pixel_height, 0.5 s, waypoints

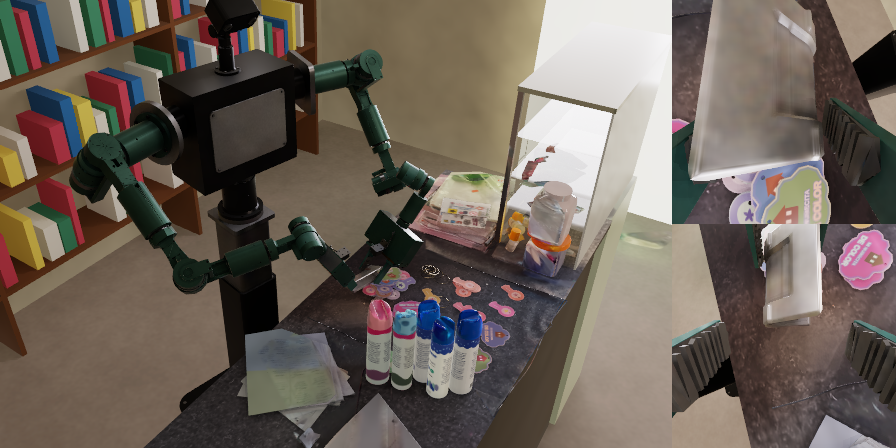R 17 1150 1434, 35 84 42, 60 15 -79, 79. L 99 1197 1505, -50 83 -22, -60 -15 79, 56. Base. Camera 1281, 0 56 83, 100 0 0

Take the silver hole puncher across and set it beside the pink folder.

R342276131500500500501 L391249068482442510479 B500500500
